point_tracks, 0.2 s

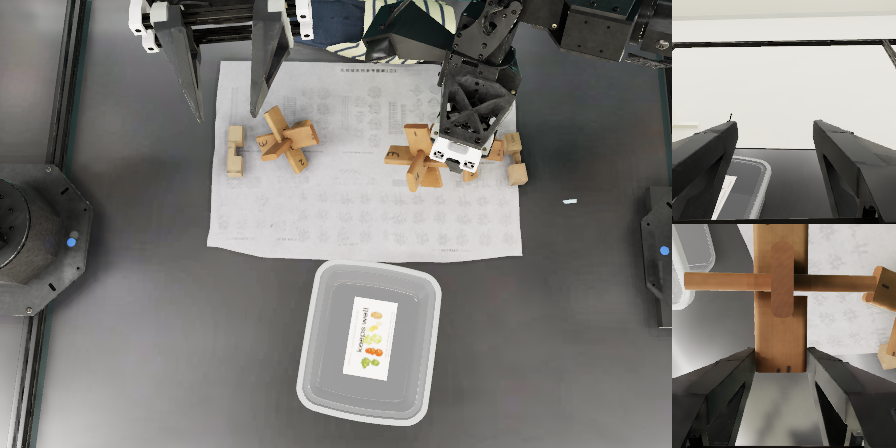R 136 -80 657, -7 56 83, 37 -76 54, 27. L -93 -105 498, 6 97 -23, -100 7 4, 41. Camera 790, -2 -22 -98
0: (488.9, 67.8, 0.557)
1: (453.2, 166.8, 0.644)
2: (464.1, 137.5, 0.669)
10: (223.0, -26.2, 0.525)
11: (189.8, 101.7, 0.499)
12: (261.2, 95.9, 0.497)

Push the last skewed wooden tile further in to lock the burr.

0: (463.7, 45.9, 0.590)
1: (437.1, 141.2, 0.677)
2: (443.1, 131.1, 0.688)
10: (202.6, -37.2, 0.494)
11: (168.7, 98.5, 0.467)
12: (245.9, 91.2, 0.466)
